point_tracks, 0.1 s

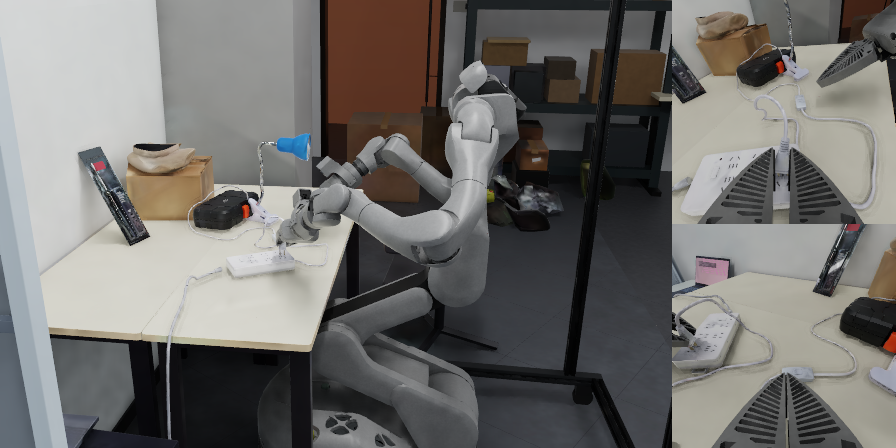R -121 -16 2171, -77 63 -7, -33 -32 89, 0. L -149 52 1976, -37 28 89, 93 5 37, 18. Camera 803, 0 -94 -34
0: (326.8, 194.5, 2.179)
1: (298.0, 219.8, 2.162)
2: (296.1, 217.8, 2.180)
10: (297.1, 230.7, 1.870)
11: (290.0, 242.4, 1.984)
12: (277.1, 241.9, 1.969)

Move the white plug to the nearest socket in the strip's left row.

0: (327.1, 194.5, 2.182)
1: (298.3, 219.8, 2.166)
2: (296.5, 217.7, 2.184)
10: (297.1, 230.8, 1.870)
11: (286.9, 242.4, 1.980)
12: (280.1, 242.1, 1.973)
